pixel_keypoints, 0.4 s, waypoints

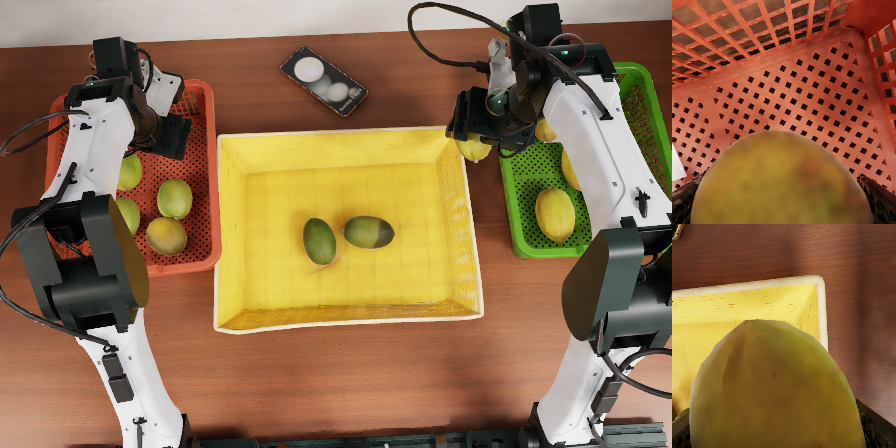R 202 -135 840, -27 13 95, 96 14 25, 61. L -292 -143 944, -2 4 100, 97 23 1, 65. Camera 898, -1 -35 -94

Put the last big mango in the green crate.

R716306505647341511693353503 L304371539346401535301384532
